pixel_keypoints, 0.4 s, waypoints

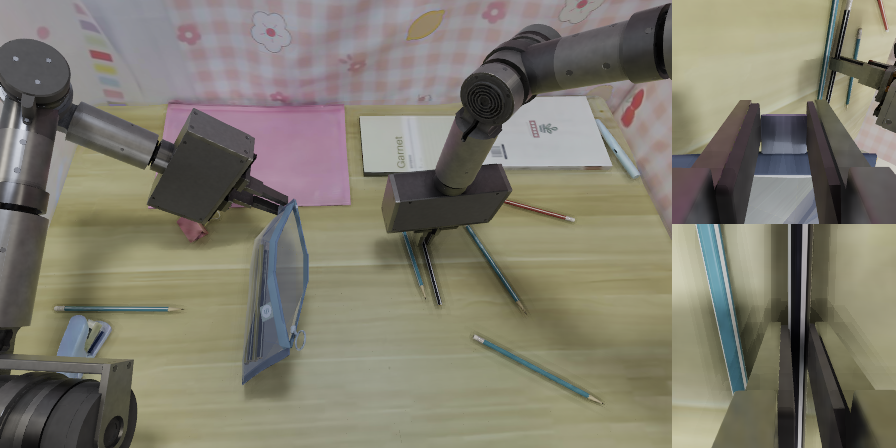R 141 23 645, -2 49 87, 99 -10 9, 6. L -89 -31 592, 80 33 50, 59 -54 -60, 16. Camera 586, 2 -49 -87

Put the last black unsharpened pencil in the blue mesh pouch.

R610444468583510474595507474 L361420500443463509437474492
